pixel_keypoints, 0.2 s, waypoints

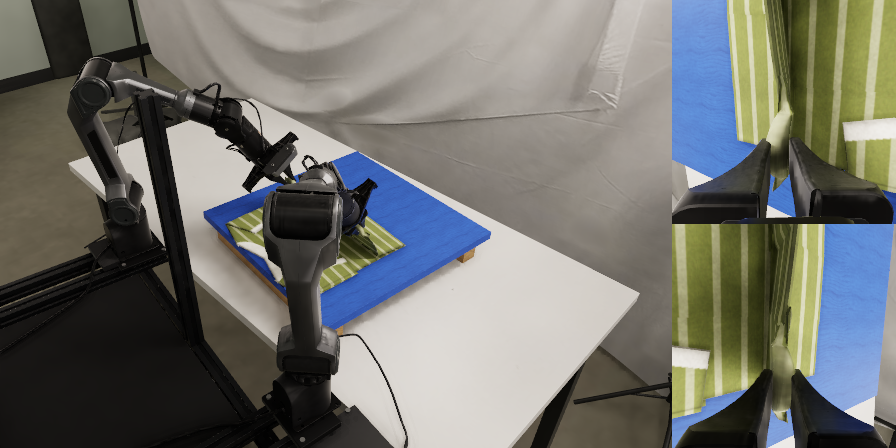R 41 4 1169, 29 34 90, 64 -77 8, 12. L -111 -101 1313, 50 51 70, -66 75 -9, 12. Camera 866, 1 -80 -60

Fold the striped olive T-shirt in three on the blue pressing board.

R499480498514514500519502499 L419394498449443498454433497
